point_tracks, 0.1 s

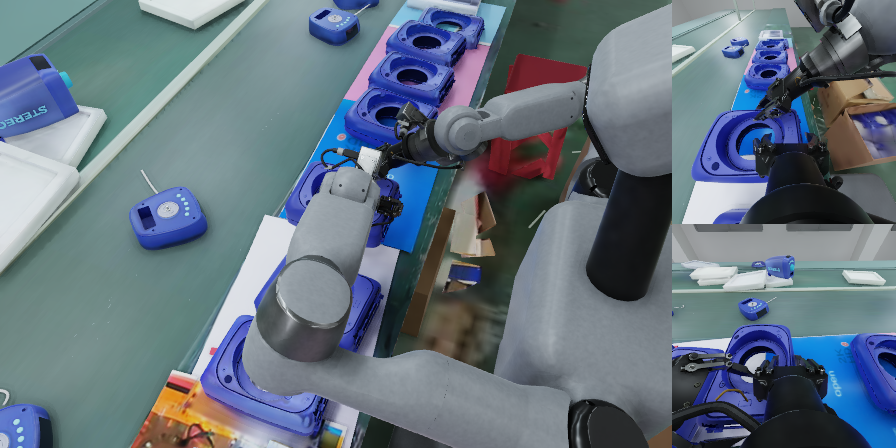R 39 -115 1205, -68 24 69, 36 -71 60, 34. L 94 -46 1143, 25 0 97, 93 28 -24, 79. Camera 985, 0 -64 -77
0: (391.6, 158.2, 1.122)
1: (348.6, 182.6, 1.188)
2: (356.6, 167.4, 1.221)
10: (368.2, 200.8, 1.027)
11: (400.0, 209.4, 1.131)
12: (357.7, 197.1, 1.155)

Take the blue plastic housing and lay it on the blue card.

0: (391.5, 158.2, 1.121)
1: (351.0, 177.7, 1.198)
2: (354.0, 172.1, 1.210)
10: (366.3, 198.8, 1.006)
11: (399.2, 208.1, 1.109)
12: (355.8, 195.6, 1.134)
